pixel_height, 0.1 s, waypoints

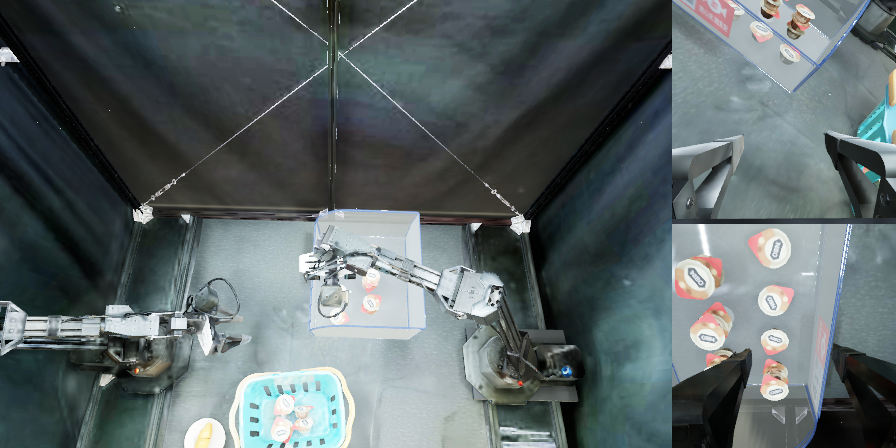R 6 1064 395, 1 100 -3, -100 1 -1, 61. L -220 1123 276, 84 53 13, 40 -43 -81, 62. Camera 1238, 1 89 46, 100 -1 0

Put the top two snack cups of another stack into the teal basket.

R340242164504501501502 L242328115
